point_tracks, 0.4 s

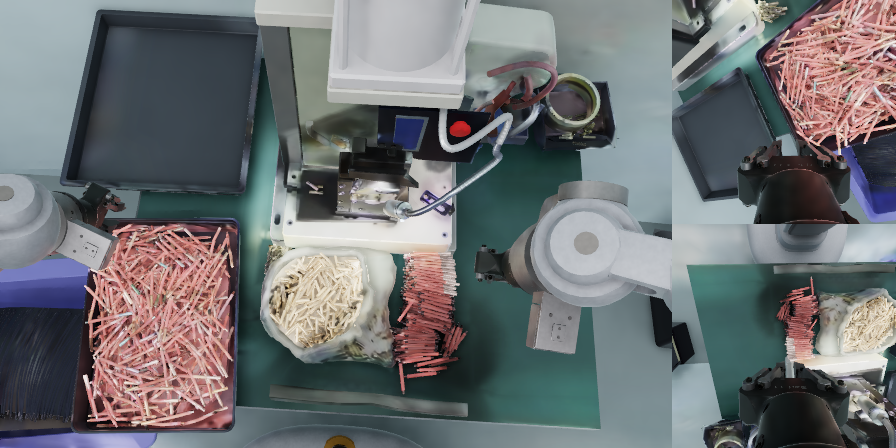R 195 65 861, -9 14 99, -98 -16 -7, 14. L -321 -13 980, 8 -5 100, -43 90 8, 23. Camera 1009, 0 -34 -94
0: (520.0, 267.3, 0.743)
1: (498.5, 276.2, 0.862)
2: (473.5, 272.2, 0.860)
10: (82.0, 218.3, 0.861)
11: (113.3, 227.9, 0.982)
12: (125.0, 201.8, 0.978)

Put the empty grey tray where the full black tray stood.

0: (562.8, 263.1, 0.737)
1: (536.6, 271.7, 0.857)
2: (511.9, 266.9, 0.855)
10: (95.1, 207.9, 0.873)
11: (124.9, 217.3, 0.995)
12: (132.3, 189.7, 0.991)
